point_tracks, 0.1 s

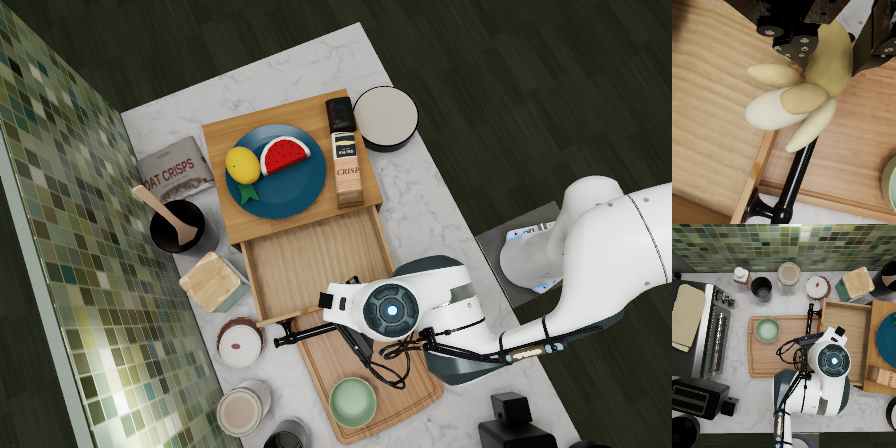R 66 189 910, 3 21 98, 57 80 -19, 39. Camera 1127, 1 -23 -97
0: (368.4, 308.6, 0.792)
1: (357.9, 297.9, 0.915)
2: (373.4, 320.1, 0.904)

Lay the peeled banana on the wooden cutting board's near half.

0: (388.9, 328.6, 0.788)
1: (379.0, 323.5, 0.906)
2: (384.4, 331.2, 0.903)
